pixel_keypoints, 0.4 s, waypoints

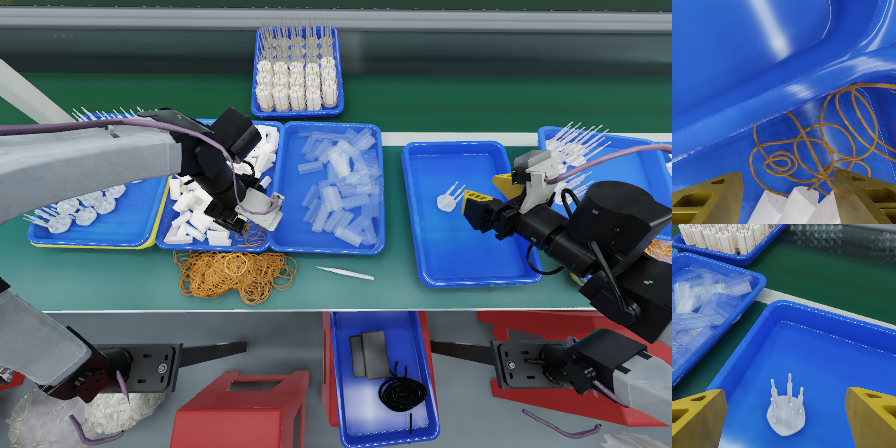R 263 -62 486, -41 -60 68, 89 -41 17, 61. L -182 -17 587, 13 42 90, -42 84 -34, 48. Camera 576, 1 -37 -93

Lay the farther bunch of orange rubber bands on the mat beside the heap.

R715507478631456476670428479 L389444508409509507424473504
